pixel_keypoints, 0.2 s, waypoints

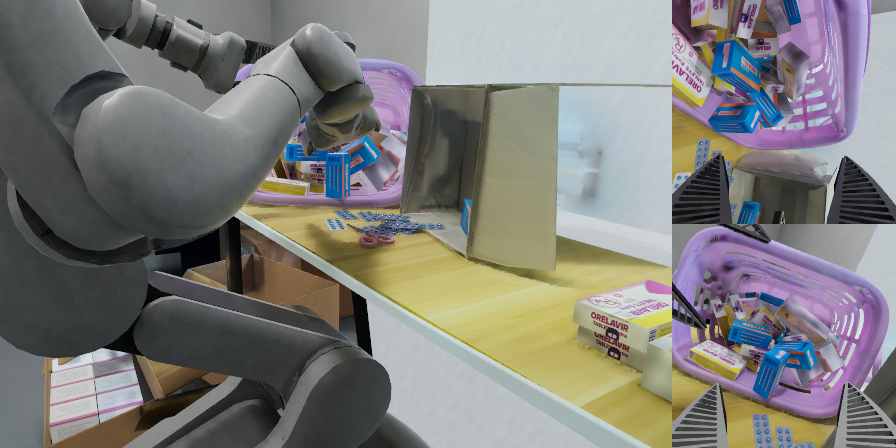R 10 -152 918, 4 5 100, 94 -33 -2, 119. L -90 -244 975, 80 27 54, 35 -94 -5, 119. Camera 252, 0 -97 -26

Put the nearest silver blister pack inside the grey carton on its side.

R507402529464441513538427531 L396267500465258500442358500
